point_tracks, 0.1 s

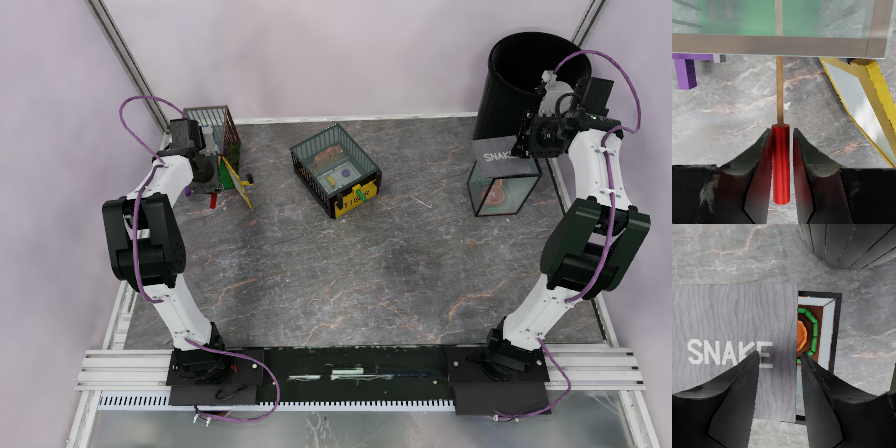R 432 -174 944, -16 -23 96, 99 -5 15, 32. L -320 -92 1061, -3 -2 100, 100 -9 3, 14. Camera 949, -4 -50 -86
0: (556.6, 152.4, 0.829)
1: (511.3, 149.3, 0.941)
2: (531.8, 148.9, 0.948)
10: (199.4, 185.2, 0.941)
11: (220.1, 188.1, 1.062)
12: (207.1, 189.3, 1.061)

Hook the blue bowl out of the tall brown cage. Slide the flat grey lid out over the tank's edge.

0: (556.6, 152.4, 0.829)
1: (511.3, 149.3, 0.941)
2: (531.9, 148.8, 0.948)
10: (197.7, 172.9, 0.935)
11: (216.8, 174.6, 1.055)
12: (209.1, 175.3, 1.055)
